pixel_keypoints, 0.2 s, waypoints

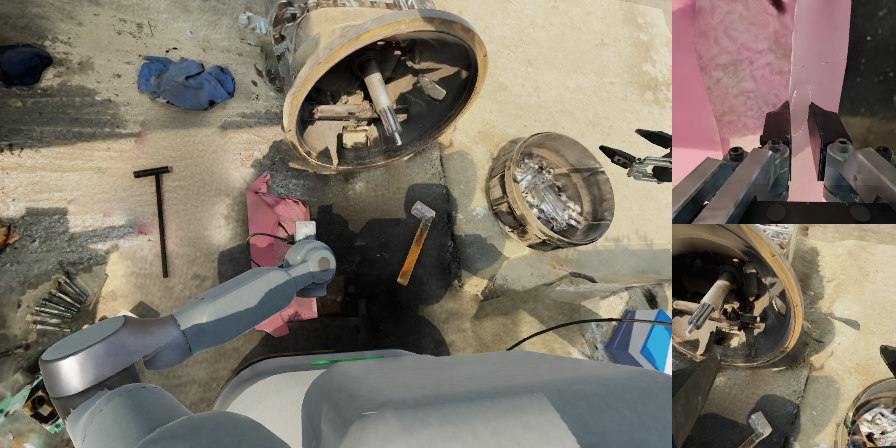R 515 -156 661, -46 -59 66, 88 -36 30, 101. L -95 105 969, -16 9 98, 99 -3 16, 11. Camera 1028, 22 -23 -95

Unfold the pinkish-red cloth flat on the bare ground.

L477556493477555493469555495
